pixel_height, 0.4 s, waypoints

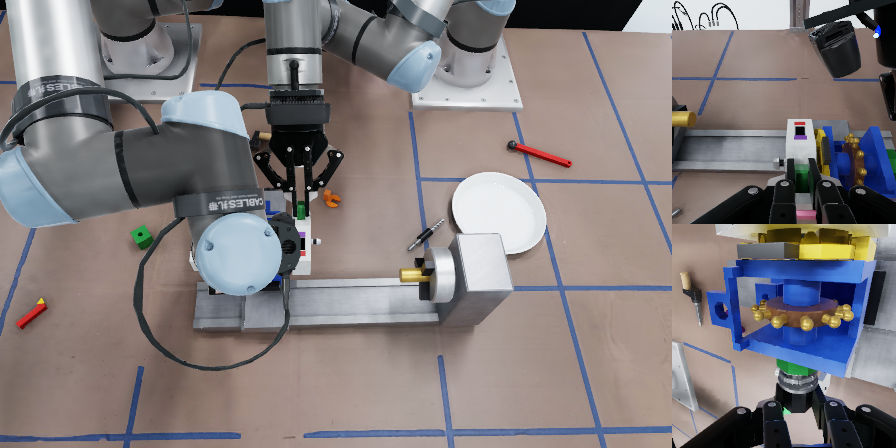R -152 656 331, -28 84 46, 4 49 -87, 27. L -19 606 369, 6 71 -70, -100 2 -6, 13. Camera 792, 5 87 49, 100 -5 0

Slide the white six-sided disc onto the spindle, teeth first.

R215243137500500500473 L300208186500500500490
